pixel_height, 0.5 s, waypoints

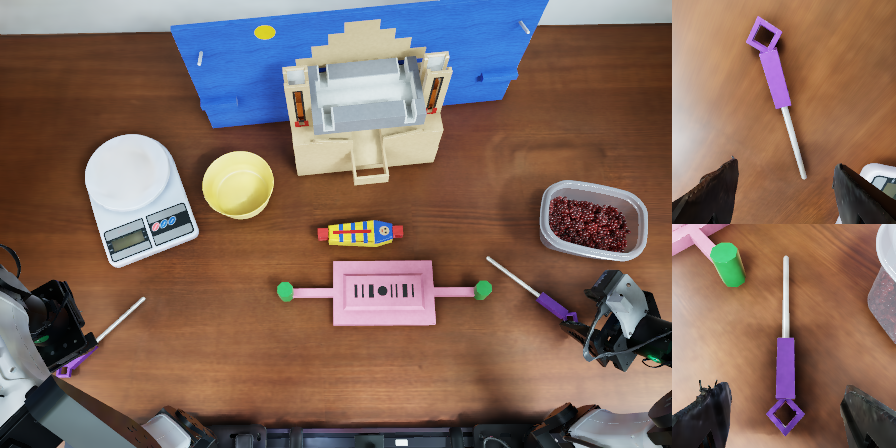R 358 842 167, -56 68 48, 65 1 76, 56. L -383 805 133, -1 100 5, -55 -4 84, 58. Camera 895, -1 94 35, 100 1 0

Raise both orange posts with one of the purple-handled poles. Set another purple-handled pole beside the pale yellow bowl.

R580312054500500500501 L070345070491475501501
